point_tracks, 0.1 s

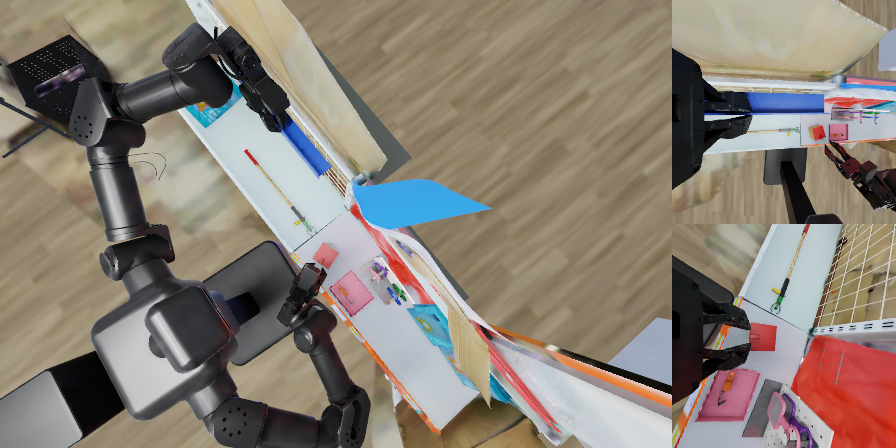R -68 162 1055, 26 -36 90, 88 48 -6, 28. L -161 -277 820, 16 32 93, -78 62 -8, 4. Camera 1194, 0 -12 -99
0: (306.2, 285.7, 0.947)
1: (311.9, 264.6, 1.057)
2: (323.3, 270.9, 1.054)
10: (263.3, 97.1, 0.708)
11: (276.6, 130.4, 0.819)
12: (283.2, 125.5, 0.821)

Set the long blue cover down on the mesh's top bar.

0: (306.2, 285.7, 0.948)
1: (311.9, 264.5, 1.057)
2: (323.4, 271.0, 1.054)
10: (264.9, 95.3, 0.706)
11: (278.7, 128.5, 0.817)
12: (284.2, 124.4, 0.819)
